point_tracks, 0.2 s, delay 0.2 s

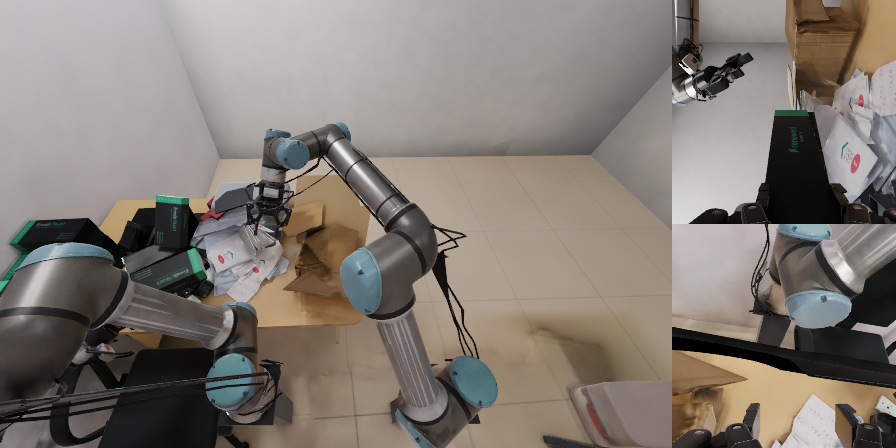R -226 32 858, -18 95 27, -97 -13 -22, 60. L -595 232 834, 62 -60 50, -1 64 77, 47. Camera 987, 1 -64 -77
0: (270.9, 197.9, 0.826)
1: (279.0, 235.2, 0.867)
2: (253.8, 232.3, 0.850)
10: (107.5, 327.8, 0.774)
11: (153.3, 301.9, 0.860)
12: (141.8, 292.9, 0.808)

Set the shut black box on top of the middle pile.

0: (270.8, 197.9, 0.826)
1: (279.1, 235.2, 0.867)
2: (253.7, 232.3, 0.849)
10: (105.8, 318.9, 0.765)
11: (146.5, 288.7, 0.841)
12: (141.8, 284.8, 0.820)
